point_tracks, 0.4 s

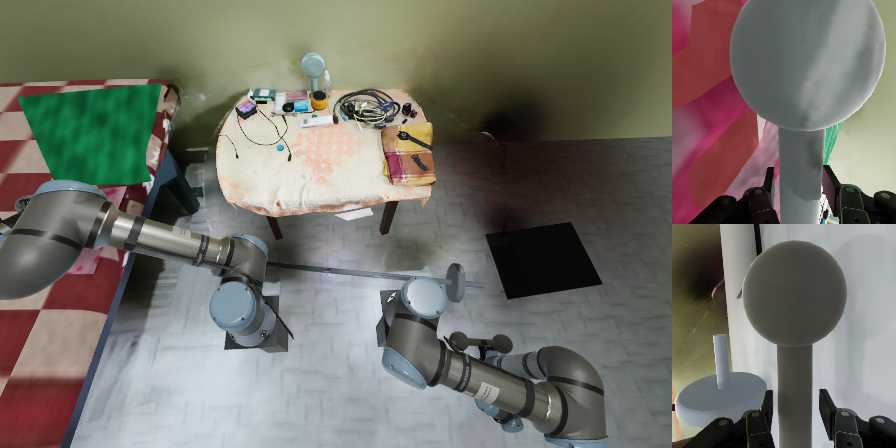R 653 541 1319, 5 -61 79, -4 79 61, 44. L -984 -65 1059, 22 -54 81, -1 -83 -55, 45. Camera 1469, -1 -48 -88
0: (492.9, 372.7, 1.224)
1: (485.3, 341.6, 1.299)
2: (480.5, 349.3, 1.338)
10: (24.6, 224.0, 0.962)
11: (55.8, 197.9, 1.041)
12: (65.3, 213.6, 1.077)

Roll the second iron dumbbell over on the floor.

0: (489.1, 367.6, 1.239)
1: (482.4, 337.2, 1.315)
2: (477.8, 345.1, 1.354)
10: (2.2, 233.9, 0.908)
11: (36.9, 205.6, 0.988)
12: (47.5, 221.7, 1.024)
